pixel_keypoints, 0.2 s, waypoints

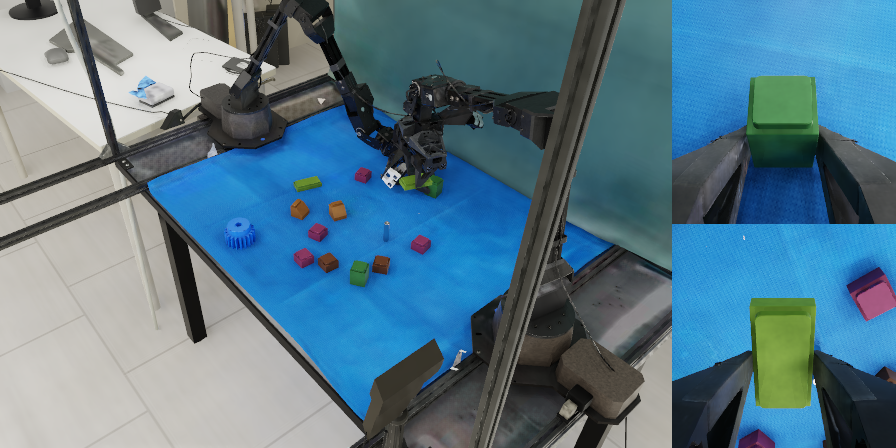R 171 -99 1301, 0 76 65, 32 61 -73, 31. L 226 -93 1471, 73 68 -12, -59 52 -62, 31. Camera 891, 0 -77 -64

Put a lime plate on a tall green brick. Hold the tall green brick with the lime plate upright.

R591352521584416516589430524 L559394499592448500599437494
